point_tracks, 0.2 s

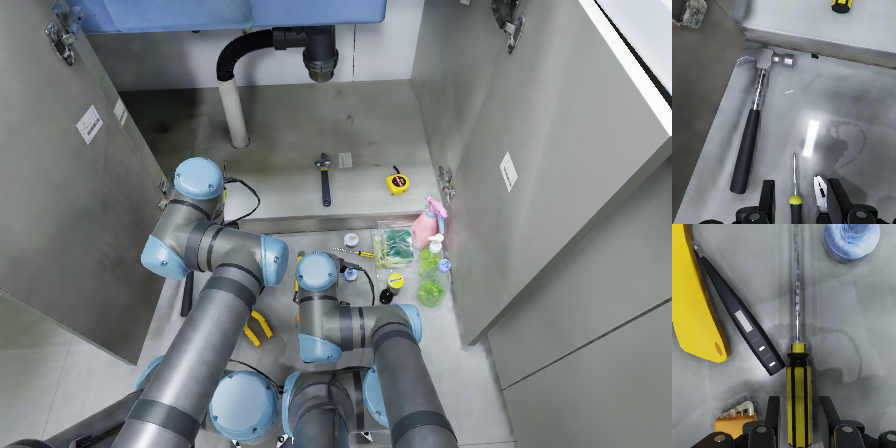R -32 220 1007, 3 42 91, 97 20 -13, 28. L -296 53 919, -23 40 89, 93 -18 32, 37. Camera 1007, 0 -55 -84
0: (320.2, 298.4, 0.898)
1: (314.3, 308.0, 1.010)
2: (332.6, 312.4, 1.004)
10: (205.6, 226.5, 0.813)
11: (221.6, 244.6, 0.928)
12: (196.1, 249.4, 0.910)

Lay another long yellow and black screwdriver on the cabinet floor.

0: (321.0, 301.8, 0.921)
1: (315.2, 311.1, 1.033)
2: (333.0, 315.3, 1.026)
10: (200.6, 244.7, 0.785)
11: (218.5, 258.7, 0.902)
12: (192.7, 265.4, 0.884)
